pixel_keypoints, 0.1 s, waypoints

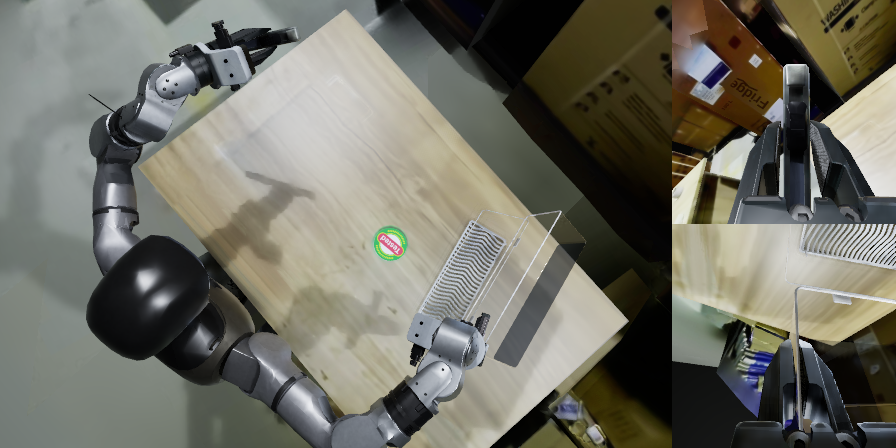R 226 213 803, 39 28 88, 37 -92 13, 2. L -102 -279 734, 79 -50 36, 27 81 52, 21. Camera 1027, 0 -16 -99

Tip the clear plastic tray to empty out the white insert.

R604662508605668518609654516 L364273500435238493431219507
